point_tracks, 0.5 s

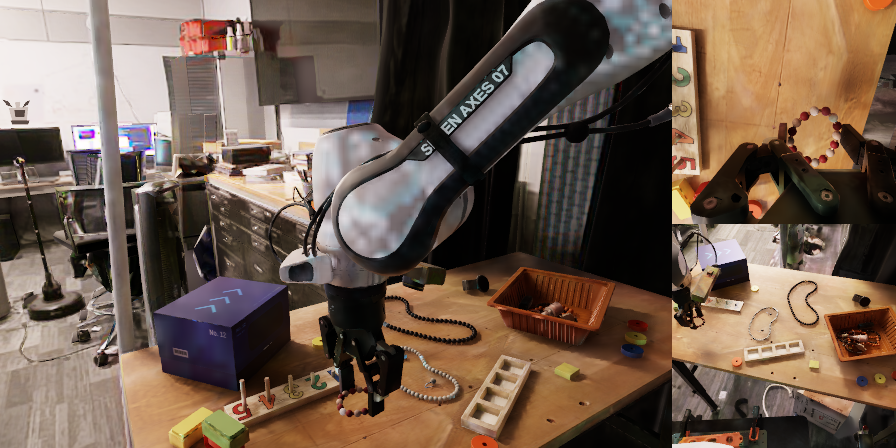R 33 225 579, 7 96 25, 59 16 -79, 52. Camera 466, -3 -97 -25
0: (356.0, 312.2, 0.549)
1: (344.8, 383.8, 0.608)
2: (379.9, 409.6, 0.551)

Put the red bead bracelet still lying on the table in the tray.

0: (409.0, 290.5, 0.608)
1: (400.1, 363.3, 0.650)
2: (416.3, 372.9, 0.625)
